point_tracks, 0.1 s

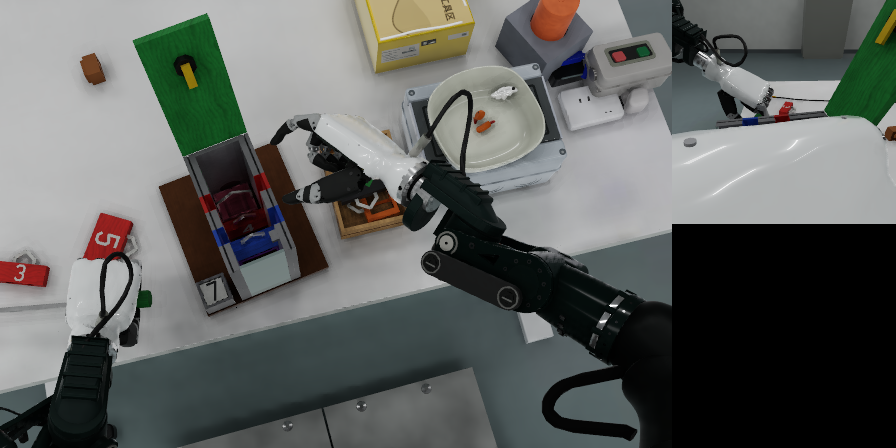R -61 -61 977, -96 26 10, -22 -93 28, 63, tips -27 113 162, -28 192 176, -33 125 126, -53 131 115, -72 137 105. L -255 99 1086, 19 19 96, -2 -98 20, 20, tips 29 121 194, 31 179 204, 39 130 153, 60 135 147, 81 139 140. Camera 1118, 0 -29 -96
0: (383.8, 143.4, 0.965)
1: (290.8, 204.8, 0.965)
2: (276.1, 138.9, 0.989)
3: (-0.027, 0.113, 0.162)
4: (-0.028, 0.192, 0.176)
5: (-0.033, 0.125, 0.126)
6: (-0.053, 0.131, 0.115)
7: (-0.072, 0.137, 0.105)
10: (93.6, 289.8, 0.970)
11: (137.7, 285.1, 1.090)
12: (136.8, 316.6, 1.082)
13: (0.029, 0.121, 0.194)
14: (0.031, 0.179, 0.204)
15: (0.039, 0.130, 0.153)
16: (0.060, 0.135, 0.147)
17: (0.081, 0.139, 0.140)

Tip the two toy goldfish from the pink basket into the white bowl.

0: (383.9, 143.5, 0.965)
1: (291.3, 206.7, 0.965)
2: (275.8, 137.0, 0.989)
10: (98.8, 294.5, 0.986)
11: (139.5, 298.6, 1.103)
12: (138.8, 313.9, 1.099)
14: (0.031, 0.178, 0.204)
